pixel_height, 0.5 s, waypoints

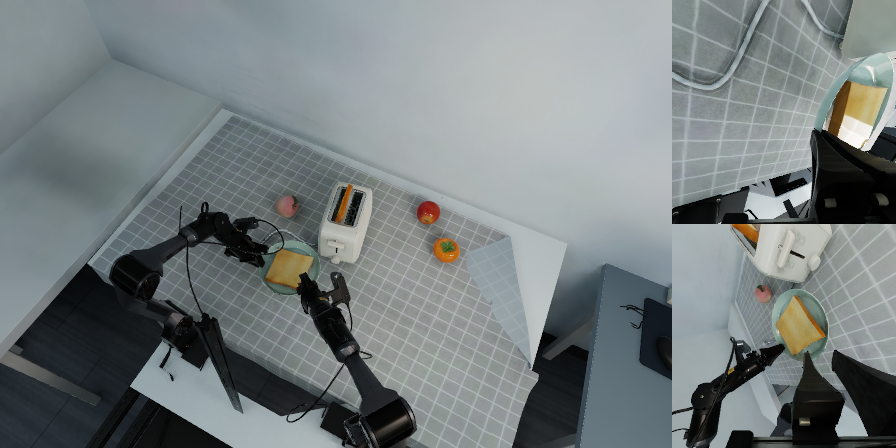R -79 1166 517, -32 68 66, 30 73 -62, 29. L -223 1243 639, 44 90 -9, 88 -44 -17, 4. Camera 1367, 0 85 53, 100 0 0

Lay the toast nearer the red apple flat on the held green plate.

R306291206499500499501 L260262124500500500496
